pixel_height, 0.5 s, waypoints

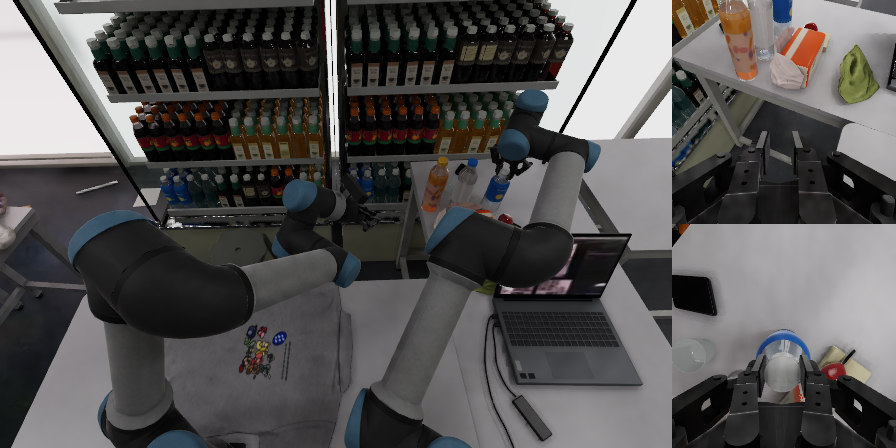R 544 800 874, 12 99 11, 68 0 -74, 30. L 89 766 656, 66 67 33, 44 0 -90, 20. Camera 987, -2 77 64, 100 2 0

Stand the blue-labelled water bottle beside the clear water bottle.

R502172188500501500470 L373217221500500500501
